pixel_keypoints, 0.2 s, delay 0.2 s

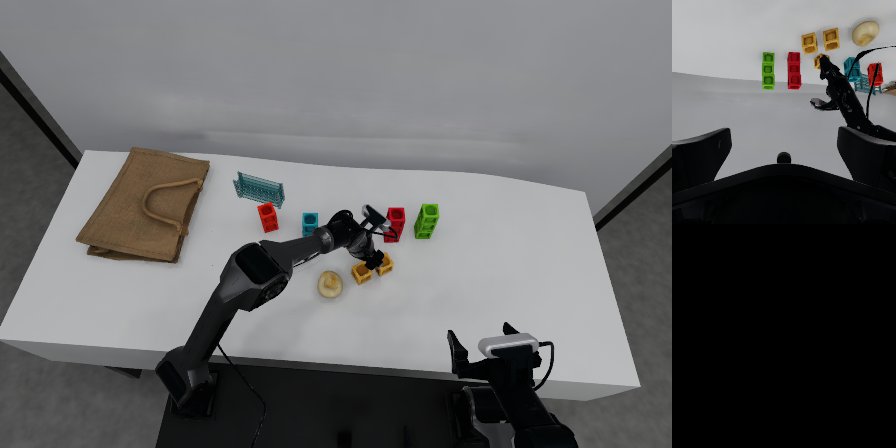R 268 205 764, -13 -50 86, -99 10 -9, 100. L 79 78 1121, 24 28 93, -71 -61 36, 67. Camera 1101, 2 -50 -86

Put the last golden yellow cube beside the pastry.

R675745500 L518502526507508521537527532
